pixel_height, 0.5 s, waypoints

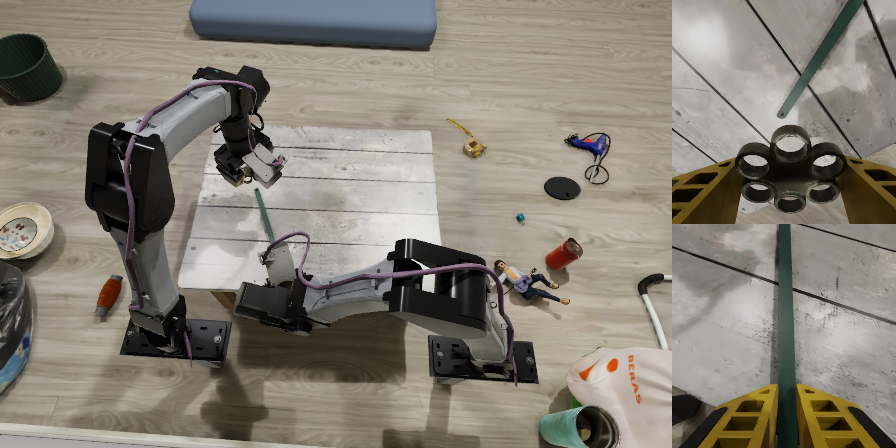R -107 816 286, -21 74 64, 94 -3 34, 12. L -188 733 508, 0 100 0, -62 0 -78, 60. Camera 1137, 1 89 45, 100 -1 0

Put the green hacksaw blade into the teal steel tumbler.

R278269366502502504488 L250171403500500500490
